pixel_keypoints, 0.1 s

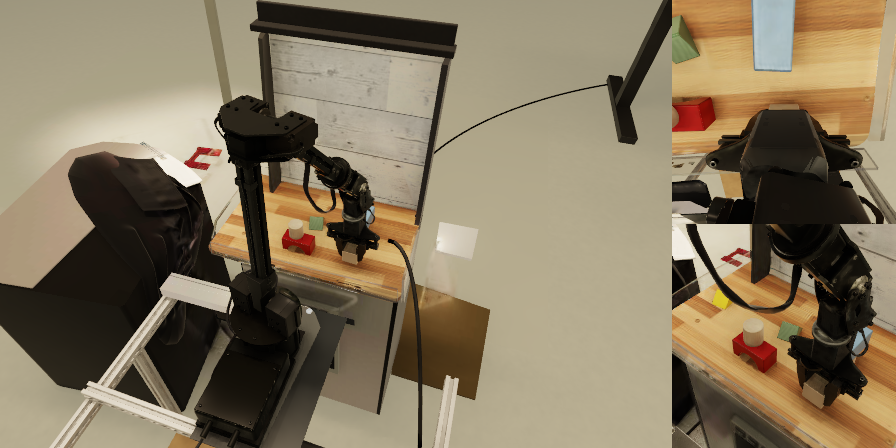R 30 51 841, 1 71 71, 93 26 -27, 29. Camera 666, 0 -71 -70

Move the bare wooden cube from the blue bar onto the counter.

R517478506511545500520550510
